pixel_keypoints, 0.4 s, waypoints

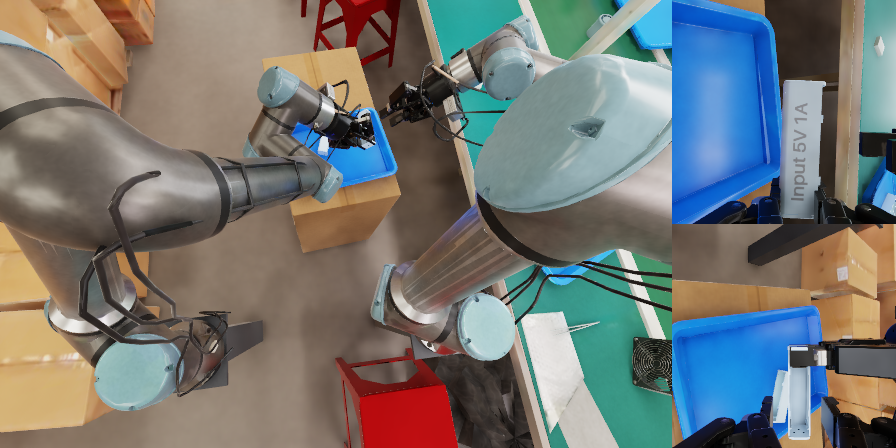R 137 -276 745, -73 27 62, -67 -14 -73, 44. L 84 -220 774, 66 13 74, 74 -27 -61, 27. Camera 764, 6 -28 -96

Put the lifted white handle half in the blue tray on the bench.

R570324566535362549525350556 L501353502533377513527381491
